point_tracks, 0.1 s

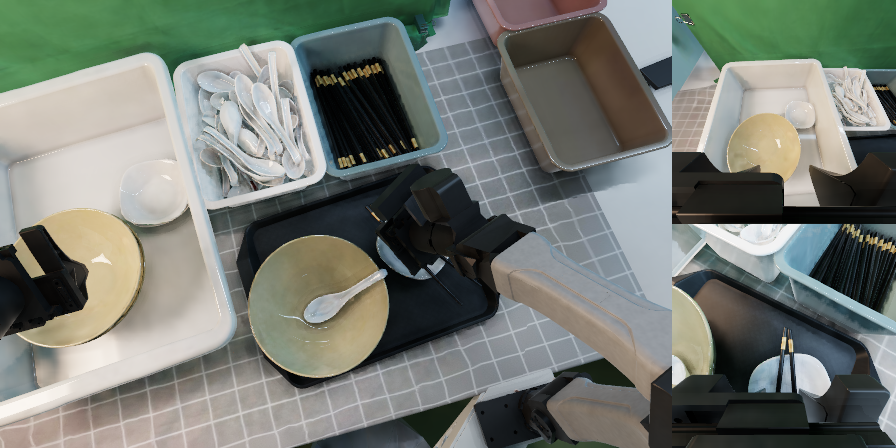R 129 38 751, -39 -7 92, 67 -70 23, 50. L -347 70 523, -18 -45 87, 96 -26 6, 74. Camera 766, -1 -30 -95
0: (453.8, 255.2, 0.641)
1: (397.1, 260.4, 0.743)
2: (422.6, 231.5, 0.759)
10: (1.6, 351.8, 0.419)
11: (89.5, 271.4, 0.526)
12: (11.8, 291.8, 0.520)

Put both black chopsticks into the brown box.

0: (452.1, 252.6, 0.641)
1: (395.6, 255.9, 0.744)
2: (422.0, 227.7, 0.759)
10: (1.6, 351.8, 0.419)
11: (89.5, 271.4, 0.526)
12: (11.9, 291.9, 0.520)
